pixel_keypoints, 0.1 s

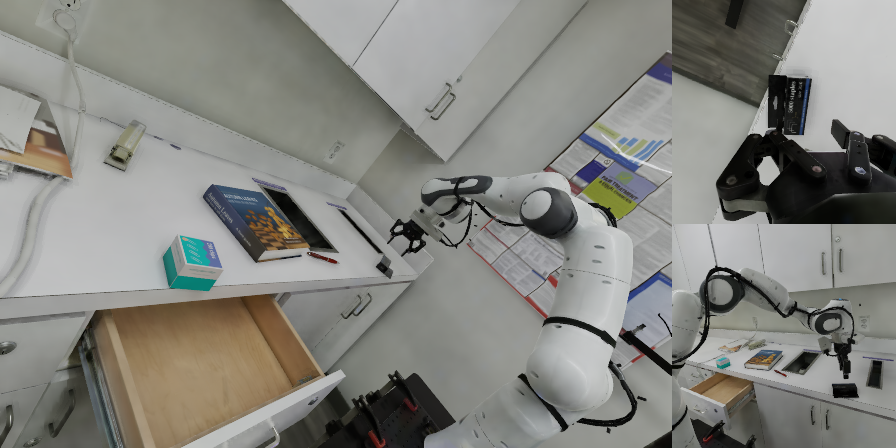R 233 97 1277, -61 72 34, -74 -67 6, 69. Camera 401, 60 -75 -29

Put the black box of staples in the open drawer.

R580505504567549498553530502
